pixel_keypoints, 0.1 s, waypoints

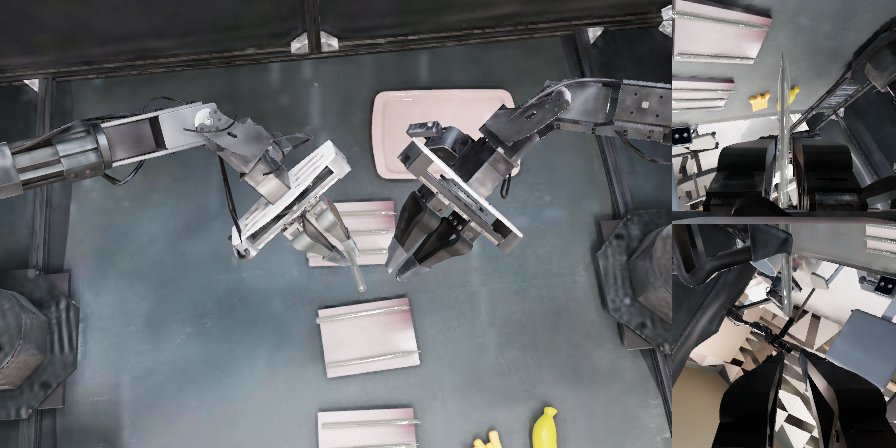R 65 43 678, -66 71 22, 73 55 40, 9. L 13 34 758, 66 61 44, 73 -65 -20, 7. Camera 937, -1 -32 -95

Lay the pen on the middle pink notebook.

R687435497594554501610572498 L453457473522547499507558501
